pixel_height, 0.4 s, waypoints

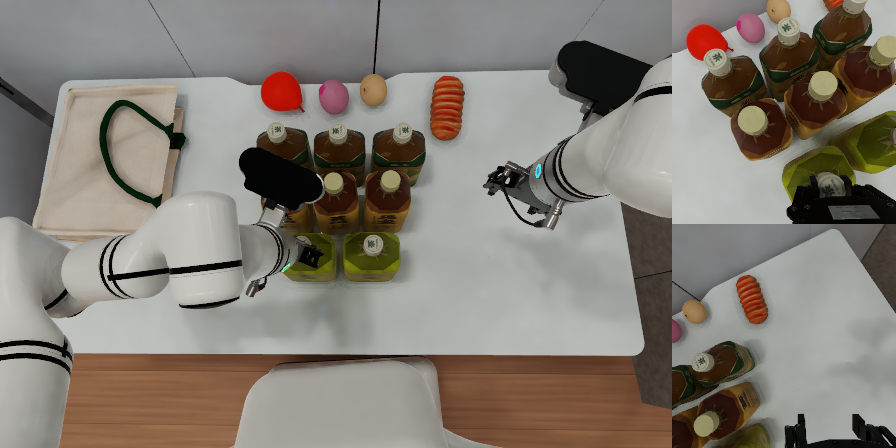R 217 563 182, 6 99 16, 89 2 -46, 53. L -80 654 138, 12 97 23, 89 0 -46, 29. Camera 848, -4 97 25, 100 4 0

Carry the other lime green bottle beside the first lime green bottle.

R515198285500500500501 L301245192500499500525
